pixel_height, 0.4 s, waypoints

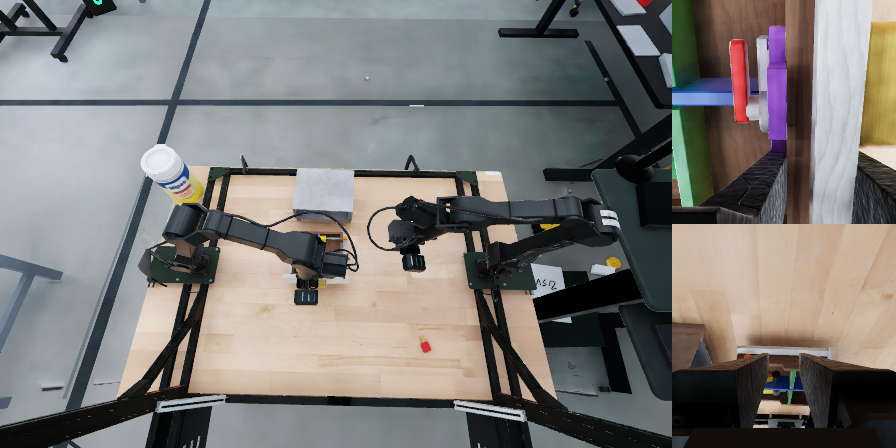R 164 777 276, -49 87 -1, 4 1 -100, 24. L -81 837 198, -2 100 0, -1 0 -100, 20. Camera 920, 0 92 40, 100 0 0

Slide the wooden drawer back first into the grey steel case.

R393245143500500500501 L310266086500503498480
